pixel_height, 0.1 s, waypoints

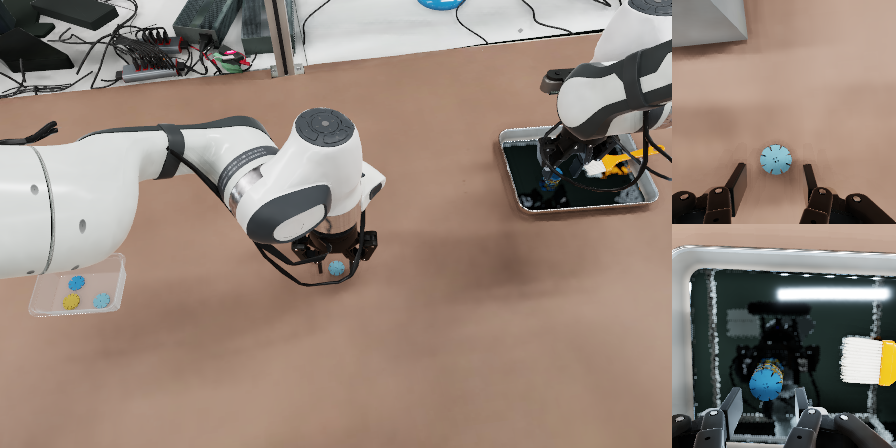R 401 760 572, -1 100 -2, 99 1 12, 50. L -33 772 387, 0 100 0, 100 0 2, 50. Camera 799, -4 85 52, 100 4 0

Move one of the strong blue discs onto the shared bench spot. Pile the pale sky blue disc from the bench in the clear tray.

R557169035502499502501 L337265018500500499499
